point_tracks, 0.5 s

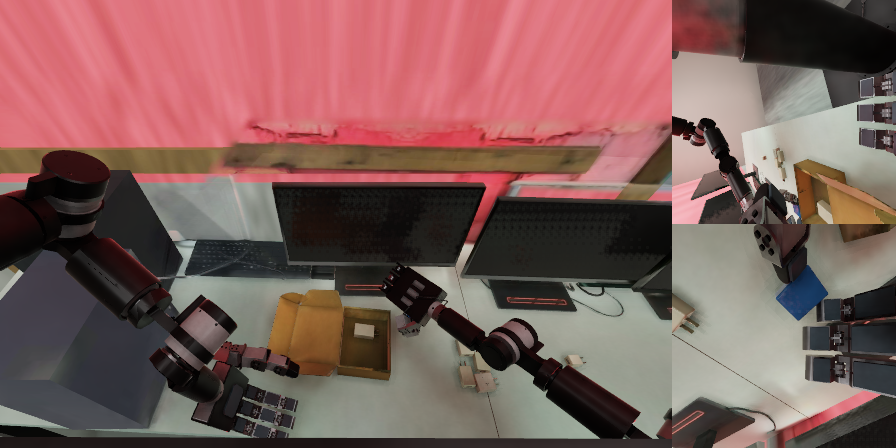R 218 256 924, 51 55 66, 3 76 -65, 26, tips -112 -66 130, -109 -112 131, -73 -114 126, -50 -133 119. L -96 350 670, 99 8 -9, -5 97 25, 114, tips -111 42 144, -161 175 129, -136 197 129, -109 215 122. Base. Camera 882, 0 -69 -73
0: (395.4, 296.2, 0.845)
1: (410.2, 305.2, 0.939)
2: (413.1, 320.3, 0.909)
3: (-0.112, -0.066, 0.130)
4: (-0.109, -0.112, 0.131)
5: (-0.073, -0.114, 0.126)
6: (-0.050, -0.133, 0.119)
10: (234.8, 384.0, 0.681)
11: (289.4, 417.3, 0.686)
12: (290.6, 363.6, 0.653)
13: (-0.111, 0.042, 0.144)
14: (-0.161, 0.175, 0.129)
15: (-0.136, 0.197, 0.129)
16: (-0.109, 0.215, 0.122)
base: (0.000, 0.000, 0.000)

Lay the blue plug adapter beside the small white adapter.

0: (397.1, 288.9, 0.821)
1: (411.8, 299.2, 0.915)
2: (414.7, 314.0, 0.886)
5: (-0.073, -0.115, 0.126)
6: (-0.051, -0.133, 0.119)
10: (234.7, 383.9, 0.681)
11: (289.3, 417.4, 0.686)
12: (290.6, 363.6, 0.653)
13: (-0.112, 0.041, 0.144)
